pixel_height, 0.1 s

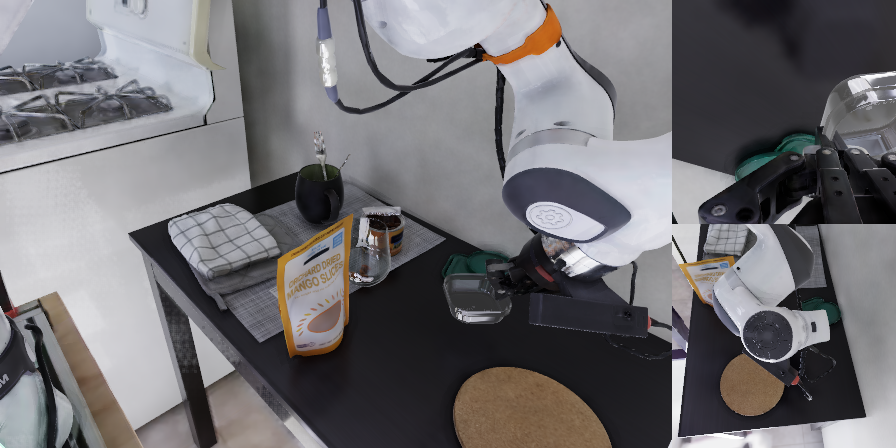R 261 446 516, -16 85 50, -98 -18 -1, 3. Camera 509, 1 53 85, 100 -1 0

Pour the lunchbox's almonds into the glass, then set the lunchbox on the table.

R503309029500499499497
